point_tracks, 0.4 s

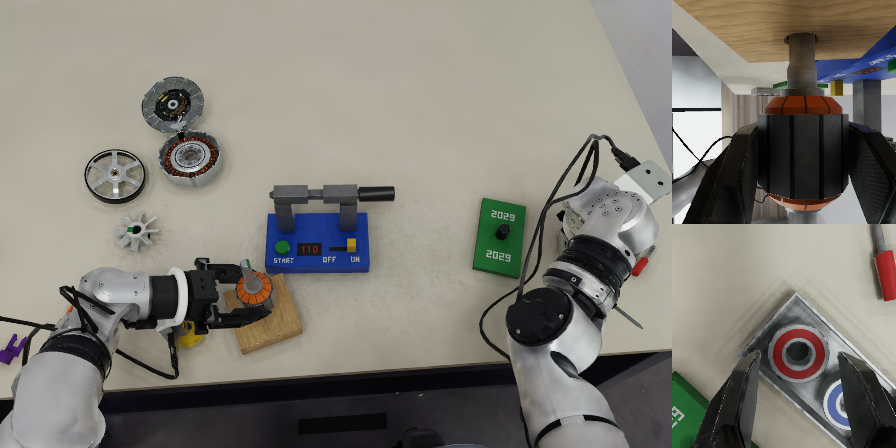R 347 24 734, 38 25 89, 52 74 -43, 48. L -95 87 654, 83 5 55, -26 -84 47, 44. Camera 687, 0 -50 -87
0: (592.4, 218.9, 0.628)
1: (571.1, 223.1, 0.749)
2: (606.6, 260.2, 0.720)
10: (158.3, 298.0, 0.588)
11: (253.1, 271.8, 0.669)
12: (263.3, 319.2, 0.639)

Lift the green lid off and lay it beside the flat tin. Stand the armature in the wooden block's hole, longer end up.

0: (591.8, 220.3, 0.630)
1: (570.4, 223.5, 0.752)
2: (606.3, 261.6, 0.722)
10: (158.2, 298.1, 0.588)
11: (252.0, 266.3, 0.672)
12: (264.6, 325.5, 0.635)
